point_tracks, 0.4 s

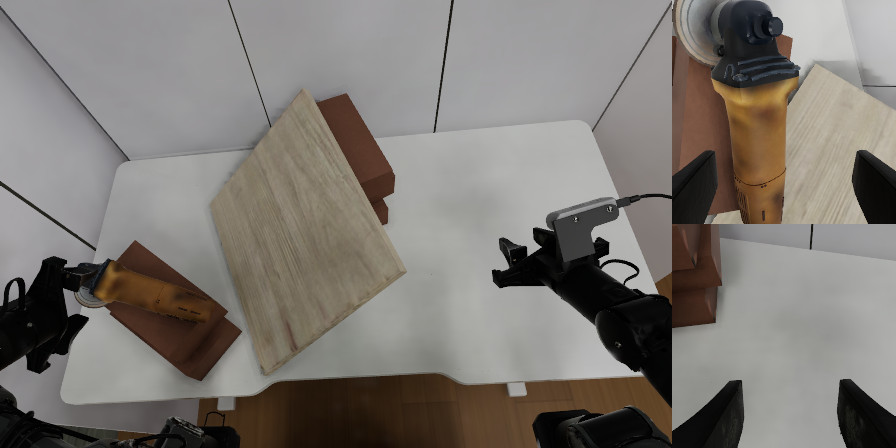R 288 26 660, -17 -38 91, 96 -28 7, 50. L -381 108 640, 10 -21 97, 29 -93 -23, 74. Camera 859, -10 -47 -88
0: (575.2, 279.1, 0.551)
1: (501.2, 246.9, 0.658)
2: (543.1, 234.3, 0.662)
10: (14.9, 332.5, 0.523)
11: (86.5, 267.6, 0.629)
12: (76.5, 323.7, 0.651)

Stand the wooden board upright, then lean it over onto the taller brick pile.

done
